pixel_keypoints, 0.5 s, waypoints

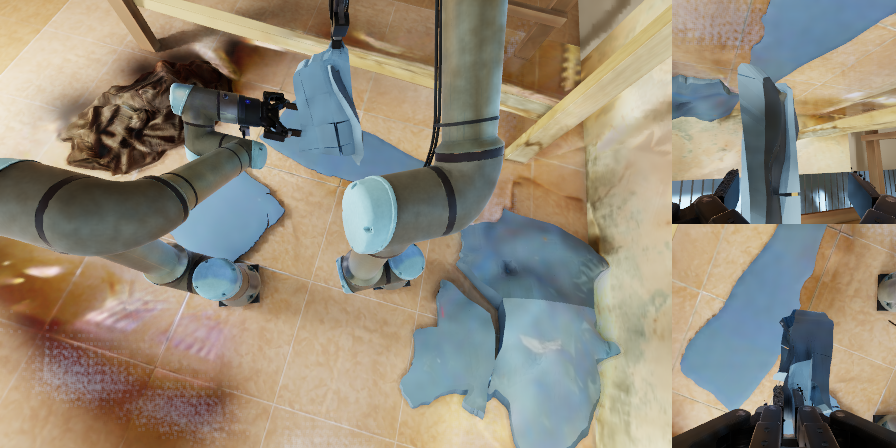R 1 -395 557, -5 31 95, 10 95 -31, 9. L -106 -306 764, 93 2 36, -10 -95 30, 88. Camera 980, 5 -31 -95

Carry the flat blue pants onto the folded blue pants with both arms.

R504133500500222498501232502 L423341521463329519465373520
